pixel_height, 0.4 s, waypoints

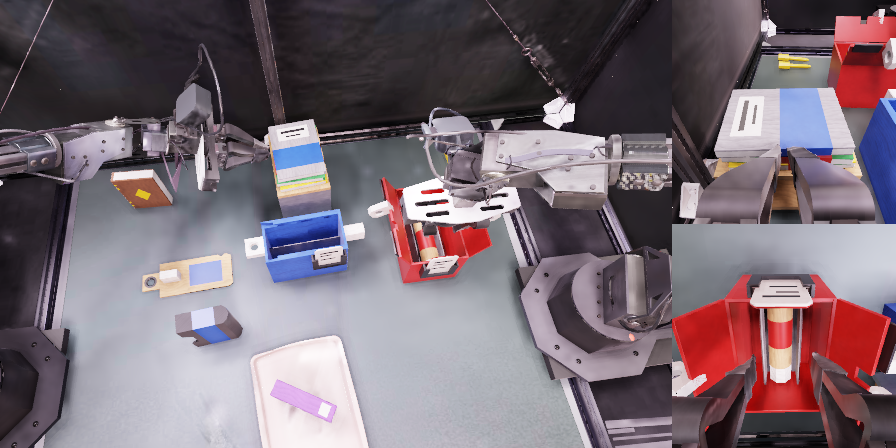R 157 586 280, -4 99 14, -99 -2 -14, 38. L -126 599 430, 90 40 18, 20 1 -98, 3. Camera 732, 0 90 44, 100 0 0

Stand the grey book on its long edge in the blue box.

R426199176495500526499 L264150130499499500499
